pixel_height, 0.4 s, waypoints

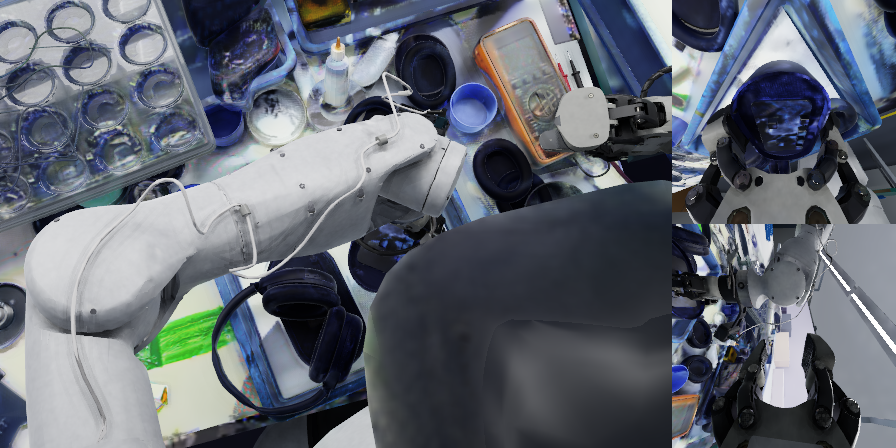R 219 711 255, -100 0 -6, 0 -100 0, 49. L 78 958 218, 3 100 -1, 92 -3 -38, 101. Camera 1029, 0 98 22, 100 0 0

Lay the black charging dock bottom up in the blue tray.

R555131318500500500501 L394227047500500501459
